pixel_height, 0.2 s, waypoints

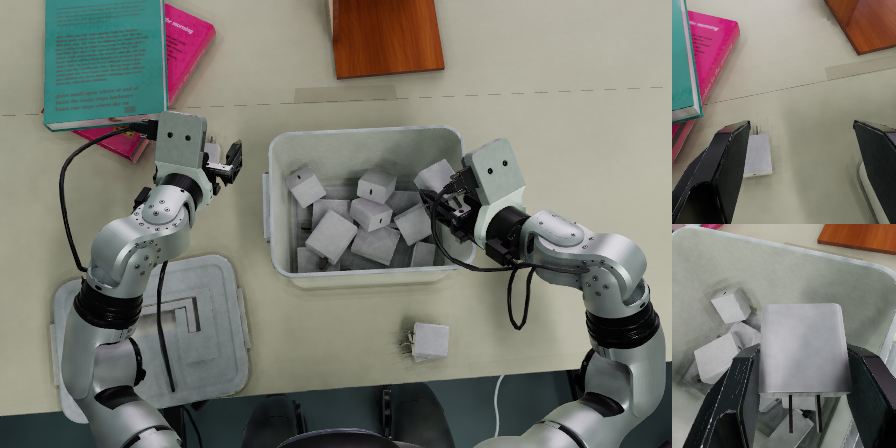R 123 748 260, -53 57 63, 84 21 51, 41. L -153 776 329, 20 55 81, 98 -5 -20, 60. Camera 918, 0 96 28, 100 0 0

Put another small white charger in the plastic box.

R413191158492491500486 L202146121497494502501
